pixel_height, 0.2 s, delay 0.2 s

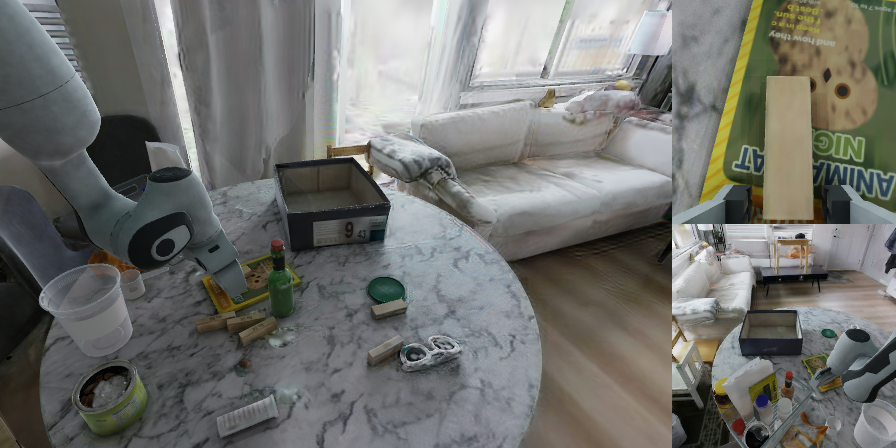R -237 544 567, 12 99 12, 70 0 -72, 39. Camera 568, 2 56 83, 100 -3 0

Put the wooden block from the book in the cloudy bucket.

R221282025500500500487
